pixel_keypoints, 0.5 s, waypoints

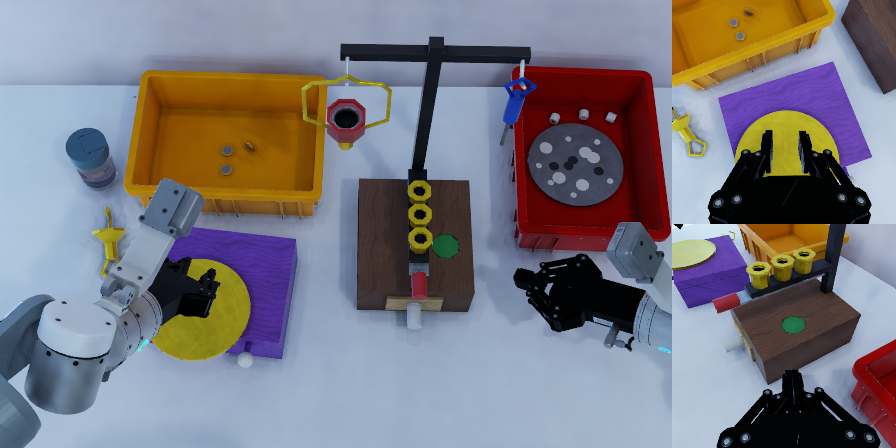R 211 62 1047, -81 -23 53, 48 -78 39, 0. L -154 54 1008, 26 -21 94, 90 41 -15, 25. Camera 1056, 0 -44 -90

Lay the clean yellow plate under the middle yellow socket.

R787625500 L262823530342710495312680489
